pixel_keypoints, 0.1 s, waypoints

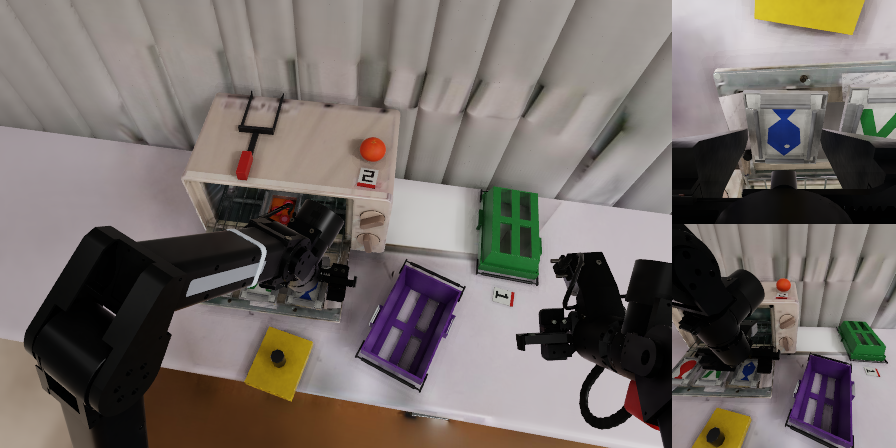R 296 135 598, -2 4 100, -100 5 -2, 30. L -48 105 792, 7 28 96, -98 -16 12, 68. Camera 793, 0 -53 -84

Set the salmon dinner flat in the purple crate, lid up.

R777680501739648501699651501 L463571500450582499495595500
